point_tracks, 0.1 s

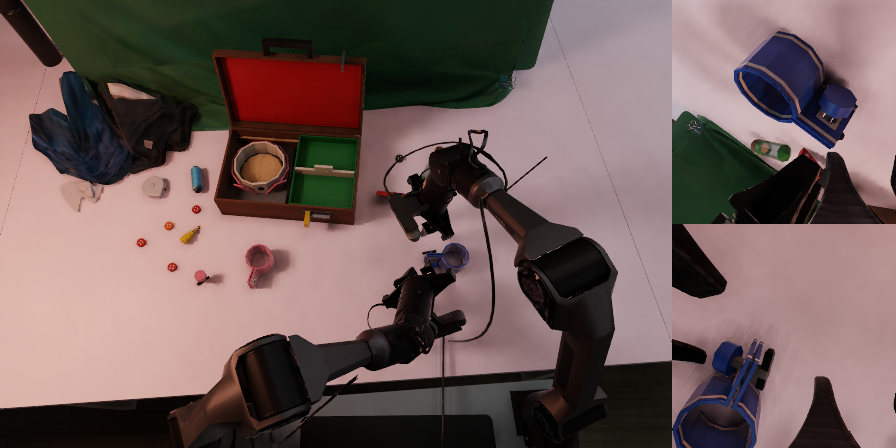R 176 -4 930, -8 43 90, -42 -83 36, 41. L 171 93 885, 27 -40 88, -79 42 44, 30. Camera 903, -2 -42 -91
0: (436.6, 194.1, 0.822)
1: (427.4, 234.6, 0.919)
2: (413.0, 210.2, 0.941)
10: (415.3, 304.5, 0.780)
11: (411.0, 275.4, 0.896)
12: (433.1, 265.9, 0.874)

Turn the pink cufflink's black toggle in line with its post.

0: (436.7, 194.2, 0.822)
1: (427.5, 234.7, 0.919)
2: (413.1, 210.4, 0.941)
10: (396.5, 306.1, 0.764)
11: (393.7, 276.4, 0.880)
12: (413.9, 264.4, 0.858)
